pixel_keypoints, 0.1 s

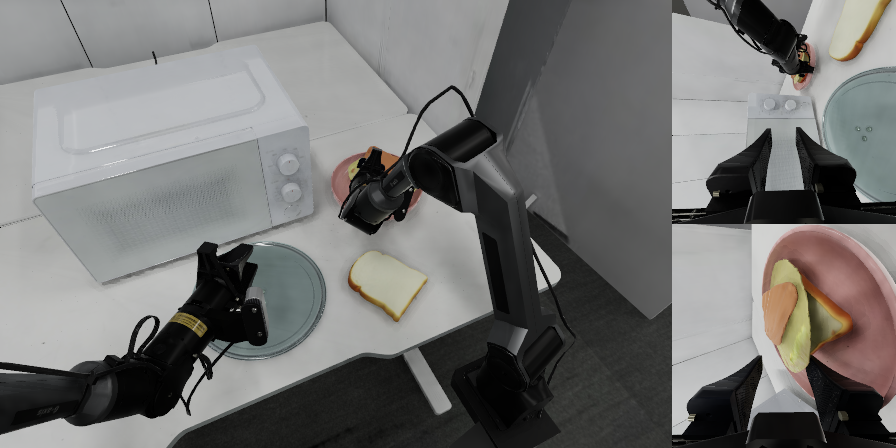R 66 -99 937, 7 -37 93, -27 89 37, 56. L -136 55 650, 34 -58 75, 5 80 60, 30. Camera 727, 0 -64 -77

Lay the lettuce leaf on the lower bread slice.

R525463496537408486528451492 L366641500414570498408537503
